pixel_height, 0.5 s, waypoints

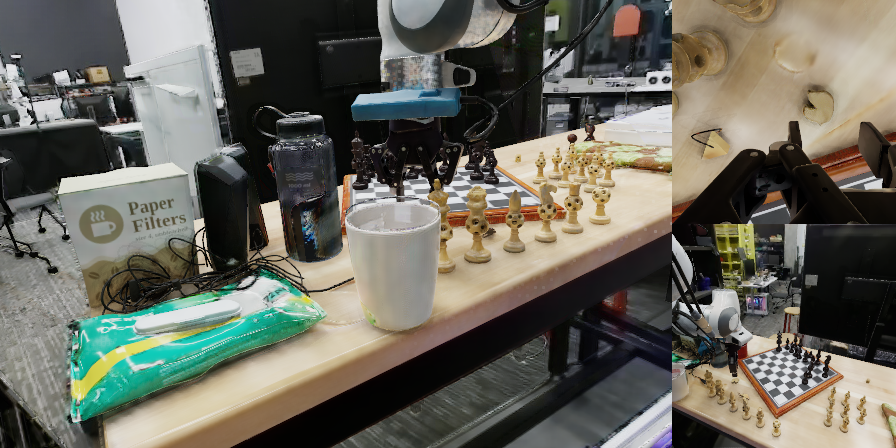R 107 204 655, 0 100 0, -91 0 40, 47. Camera 266, -3 33 94, 100 9 0

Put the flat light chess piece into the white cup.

R419233016500500500499
